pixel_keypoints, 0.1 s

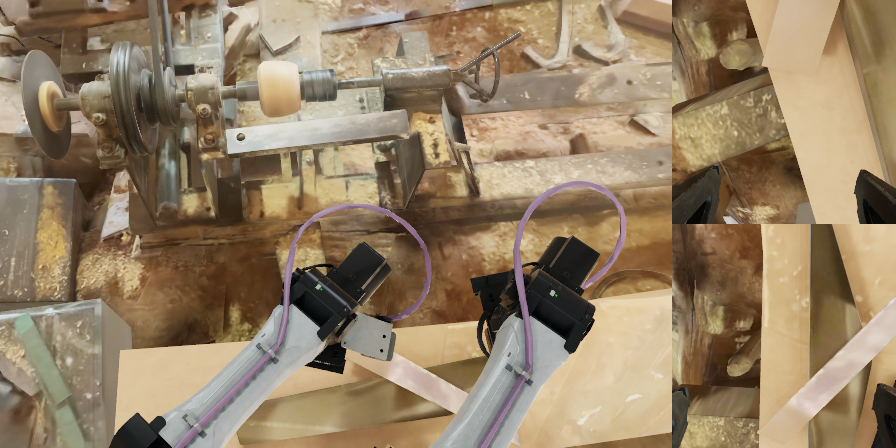R 237 153 804, 6 27 96, 18 95 -27, 90. L -9 168 847, 3 32 95, -21 93 -30, 69. Camera 1011, 0 -36 -93

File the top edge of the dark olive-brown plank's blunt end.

R683646501652607501670718498 L517650531502707525523635526
